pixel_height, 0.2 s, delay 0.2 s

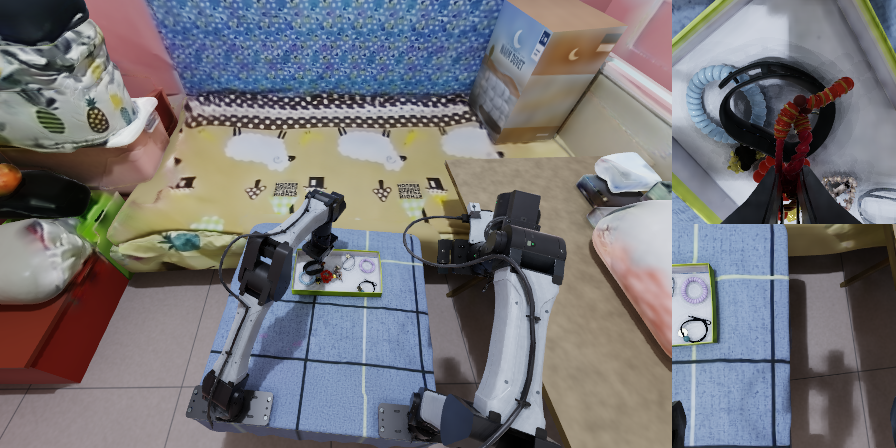R 289 542 344, 5 87 49, 100 -1 -8, 98. L -35 804 505, -6 99 -9, 56 11 82, 11. Camera 869, 2 78 63, 100 -2 0

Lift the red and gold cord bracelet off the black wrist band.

R463260328500500500500 L335269062501580497495
